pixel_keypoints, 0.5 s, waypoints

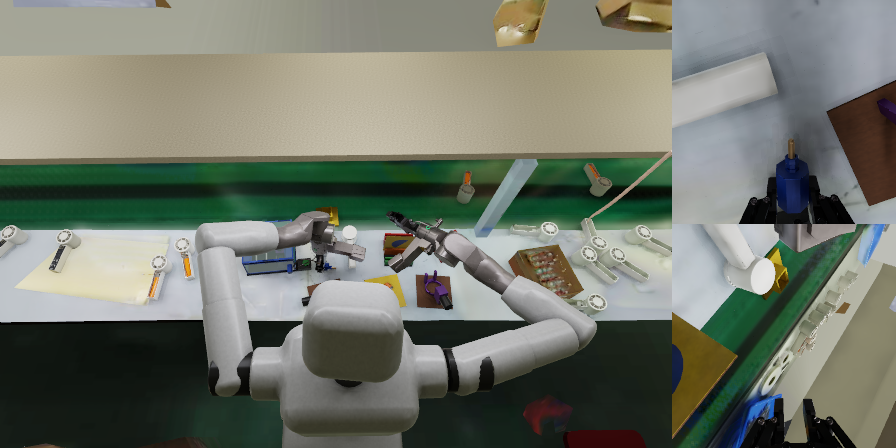R 180 -23 1218, -52 -34 78, -56 -56 -62, 18. L -49 148 1333, -1 52 86, -17 84 -51, 28. Camera 1234, 0 -52 -85

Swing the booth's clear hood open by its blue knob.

R580509500557494498553486503 L485538499485573497487550502
